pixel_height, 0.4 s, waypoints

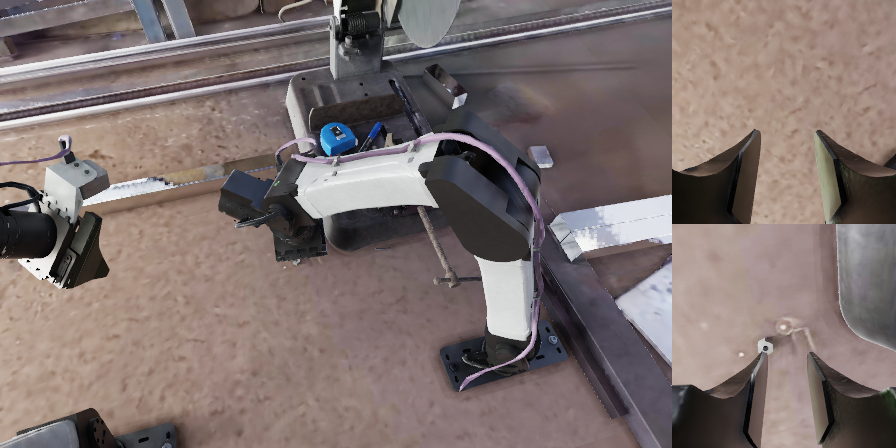R -56 682 381, 2 90 44, 99 -8 11, 33. L -352 550 294, 33 83 45, 82 -2 -57, 44. Camera 717, 0 84 54, 100 0 0

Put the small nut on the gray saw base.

R297247052505498508501 L091260166500500499501
